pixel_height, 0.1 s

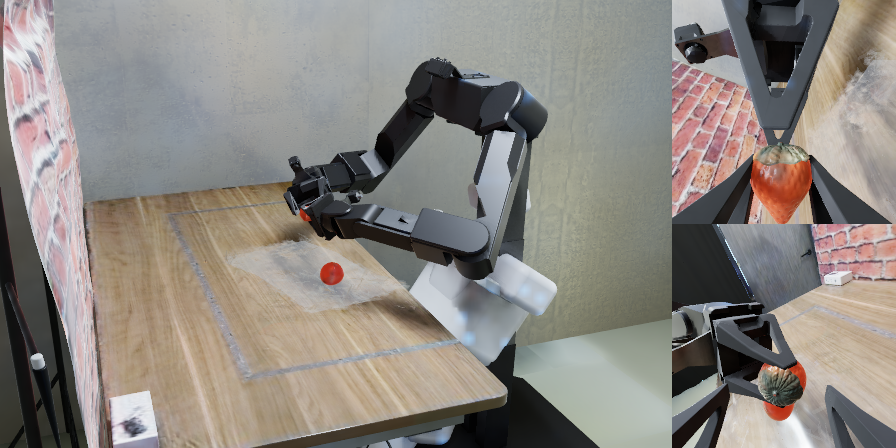R -70 616 1820, 3 13 -99, -92 39 2, 74. L -70 624 1790, -60 14 78, 40 91 14, 38. Camera 792, 0 34 94, 100 0 0

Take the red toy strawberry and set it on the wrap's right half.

R308211171501501500501 L308213168500500500462
